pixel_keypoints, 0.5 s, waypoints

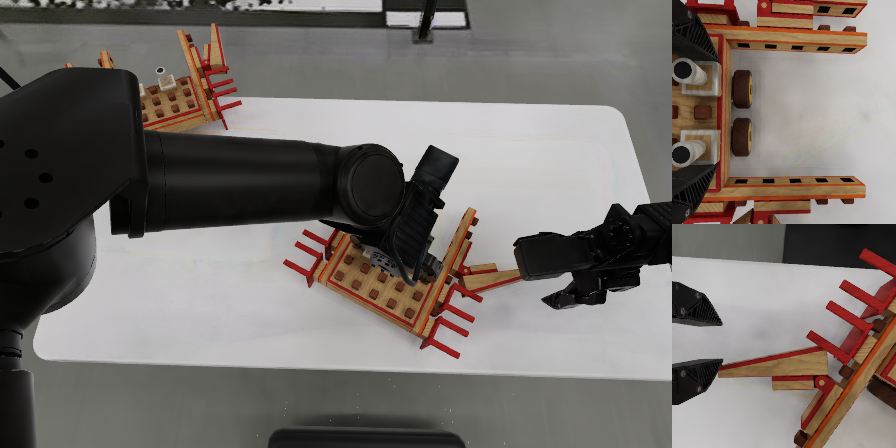R 343 100 636, 0 38 92, -11 -92 38, 33. L 96 60 671, 7 25 97, 88 45 -18, 94. Camera 740, 0 -39 -92

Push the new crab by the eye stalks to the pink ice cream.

R758609458718662463706607467 L517541449540571466498548452
